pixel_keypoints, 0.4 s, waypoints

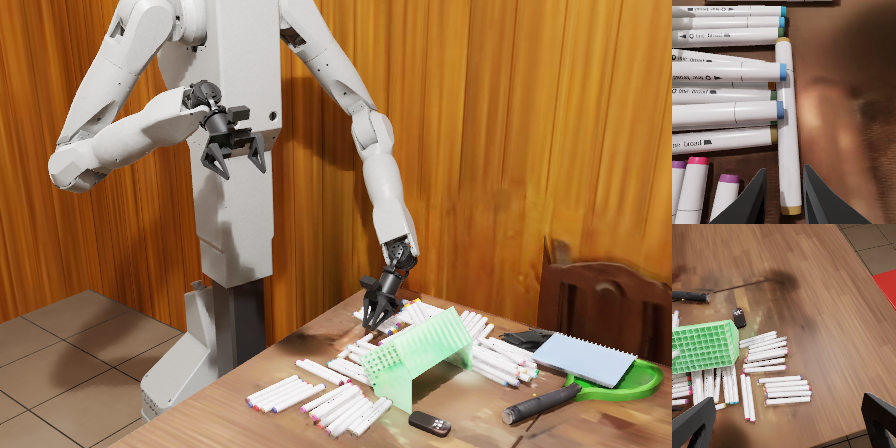R -199 -115 1476, 49 80 -35, -79 23 -57, 89. L 89 269 1807, -44 86 -24, -77 -22 60, 22. Base. Head 8 66. Camera 920, 0 -94 -34

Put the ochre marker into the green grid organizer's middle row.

R386360500431415500387428500 L552592500526647501541655498 B500500500 E500500
